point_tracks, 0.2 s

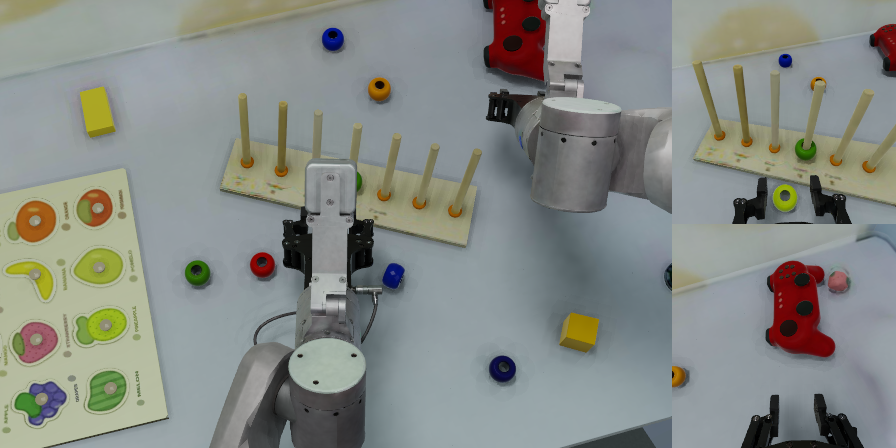R 202 -133 899, 6 -32 95, 100 7 -4, 33. L -8 -3 869, -1 -56 83, 100 -1 0, 42. Camera 842, 0 -41 -91
0: (543.6, 123.0, 0.785)
1: (498.8, 98.9, 0.900)
2: (548.5, 102.1, 0.898)
10: (328.3, 294.2, 0.769)
11: (358.3, 221.0, 0.869)
12: (298.6, 221.4, 0.868)

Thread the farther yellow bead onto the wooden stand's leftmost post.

0: (543.4, 122.9, 0.785)
1: (499.1, 98.9, 0.900)
2: (547.9, 102.1, 0.898)
10: (327.3, 296.2, 0.777)
11: (357.5, 223.9, 0.877)
12: (298.1, 224.2, 0.877)
